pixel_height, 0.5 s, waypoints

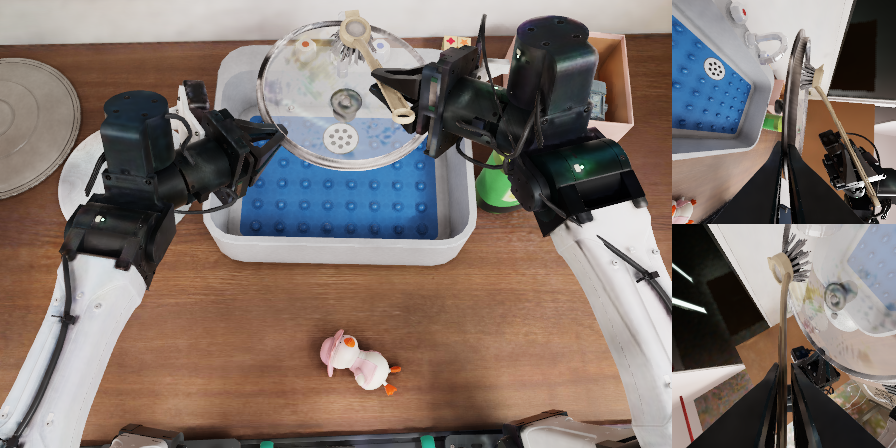R 52 506 360, -80 29 52, -4 84 -53, 14. L -68 587 341, 70 37 61, 30 -93 22, 6. Camera 894, 1 93 36, 100 -1 0

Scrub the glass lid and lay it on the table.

R329154393490498506486 L278135308501501500494
